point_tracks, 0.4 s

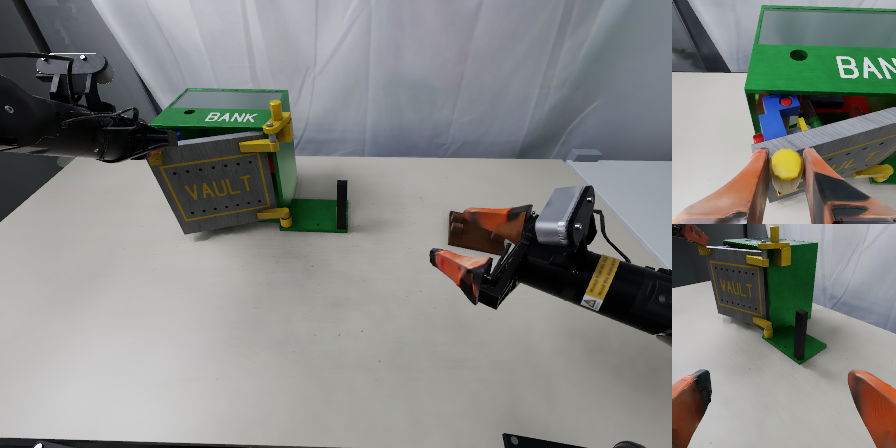R 163 15 397, -70 -30 64, 69 -49 53, 99. L -295 -127 472, 3 -16 99, 100 2 -3, 20. Camera 481, 0 -72 -70
0: (571.4, 272.9, 0.319)
1: (437.4, 260.5, 0.365)
2: (481.2, 213.9, 0.428)
10: (80.0, 131.7, 0.354)
11: (159.0, 142.4, 0.472)
12: (133.7, 142.2, 0.473)

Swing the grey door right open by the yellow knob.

0: (571.4, 273.1, 0.319)
1: (437.2, 260.7, 0.365)
2: (481.2, 213.8, 0.428)
10: (70.5, 158.5, 0.318)
11: (161.1, 163.4, 0.435)
12: (138.7, 161.9, 0.438)
